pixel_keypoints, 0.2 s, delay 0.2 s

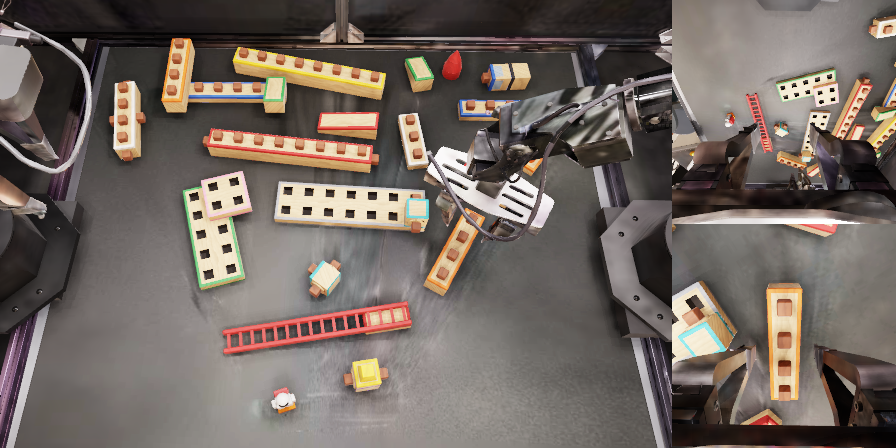R 180 3 725, 0 41 91, 86 47 -22, 47. L -284 -42 510, 31 40 86, 0 -91 42, 49. Camera 729, 0 -41 -91

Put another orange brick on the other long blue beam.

R647459541607503534647533536 L111325500216385502197486498
